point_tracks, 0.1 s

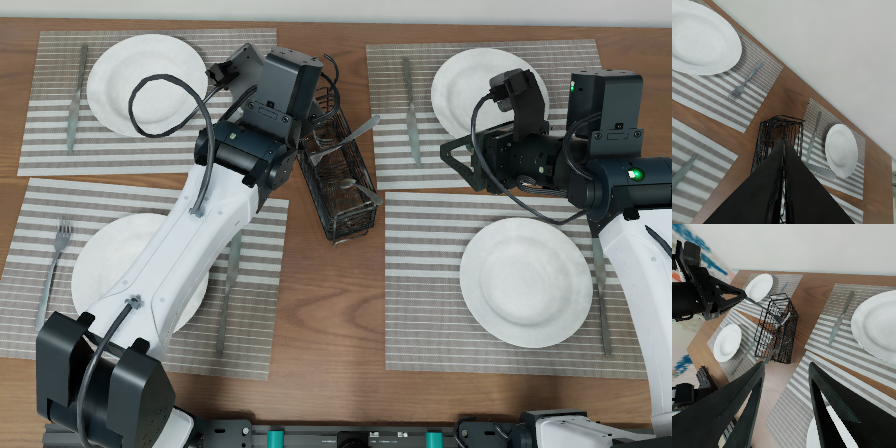R 159 -97 717, -63 -24 74, 77 -30 56, 45. L -71 -162 778, 0 -44 90, 80 -53 -26, 2. Camera 907, 2 -34 -94
0: (548.6, 162.2, 0.628)
1: (445.3, 152.9, 0.698)
2: (478.4, 141.3, 0.735)
10: (276.1, 130.9, 0.670)
11: (290.8, 100.9, 0.776)
12: (278.3, 110.4, 0.781)

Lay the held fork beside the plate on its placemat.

0: (551.5, 166.8, 0.628)
1: (446.8, 156.9, 0.695)
2: (479.5, 142.2, 0.732)
10: (266.0, 119.0, 0.626)
11: (283.8, 84.2, 0.728)
12: (271.8, 93.3, 0.734)
